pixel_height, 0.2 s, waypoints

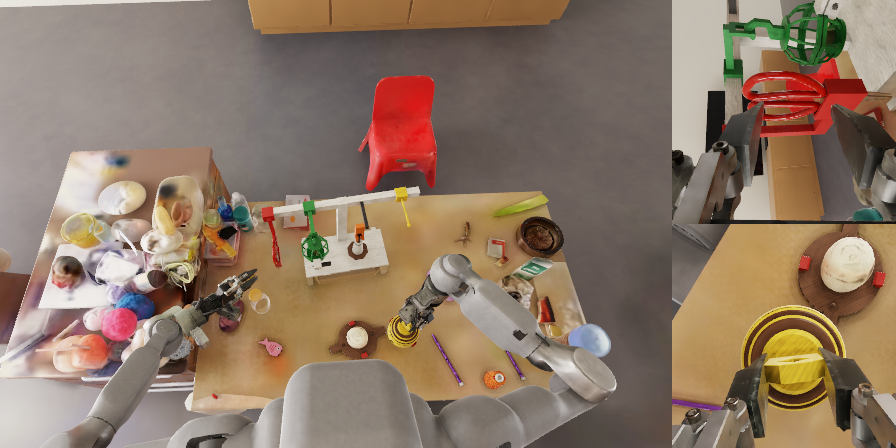R 206 1237 287, -25 94 -23, -64 1 77, 36. L -256 1135 415, 72 21 67, -12 98 -18, 45. Camera 1451, -1 89 46, 100 1 0

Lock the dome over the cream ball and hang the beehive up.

R398325218501494501464 L254275315486496488499
